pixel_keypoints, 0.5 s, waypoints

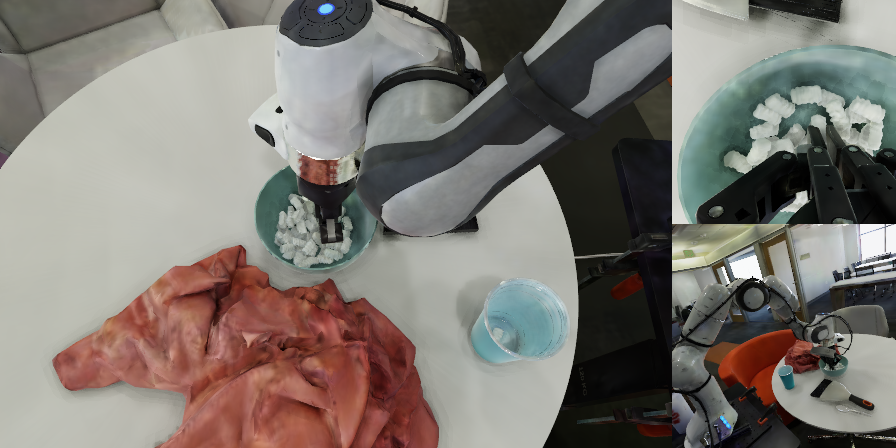R -12 0 637, 0 45 89, 11 89 -45, 7. Camera 606, 0 -45 -89

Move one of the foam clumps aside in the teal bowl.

R487398425487467436489487440
